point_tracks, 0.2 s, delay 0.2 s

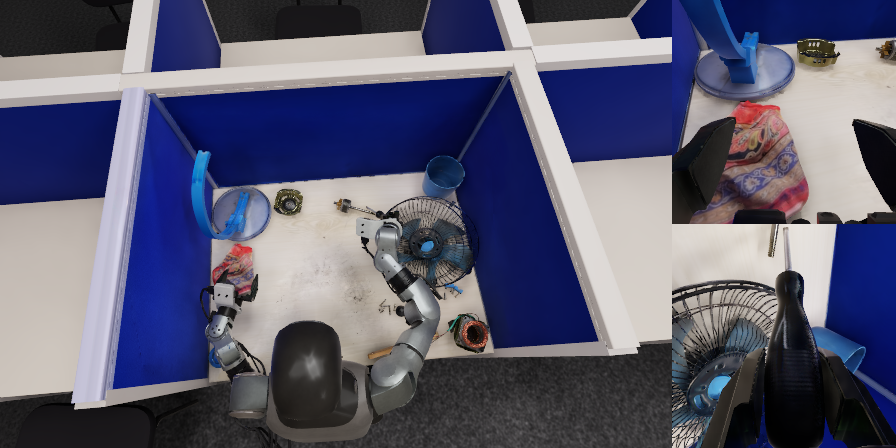R 157 -9 1025, 18 -27 95, 5 -96 -28, 31. L -265 145 1020, 18 -78 60, 98 16 -10, 82. Camera 1101, 0 -35 -94
0: (389.8, 233.1, 0.912)
1: (390.7, 229.5, 1.033)
2: (392.4, 212.1, 1.018)
10: (226.0, 315.0, 0.948)
11: (259.0, 278.5, 1.015)
12: (224.4, 272.3, 1.025)

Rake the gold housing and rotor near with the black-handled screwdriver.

0: (378.0, 228.1, 0.912)
1: (379.7, 217.5, 1.027)
2: (380.5, 210.7, 1.021)
10: (226.0, 315.0, 0.948)
11: (259.1, 278.5, 1.015)
12: (224.5, 272.3, 1.025)
